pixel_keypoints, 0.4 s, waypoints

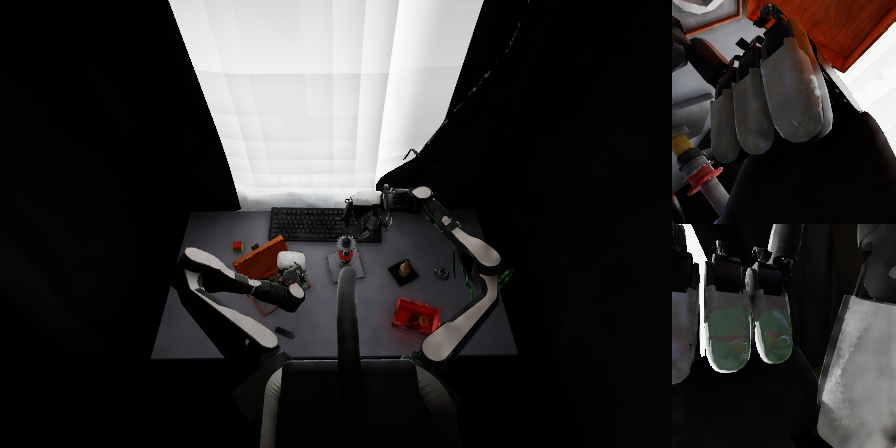R 60 20 1139, -58 81 -6, 78 54 -31, 41, tips 37 103 77, 40 39 86, 18 74 8, 34 71 -5, 48 69 -18. L -142 199 1215, 33 47 82, -17 -82 54, 28, tips 30 -95 88, 32 -45 95, 16 -73 20, 28 -76 2, 48 -71 -4. Camera 1170, 0 -55 -83

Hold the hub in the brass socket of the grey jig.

R544494584514511551528530544t500500500i500499500 L445565500460576497461590503t500500500i500500500m500500500
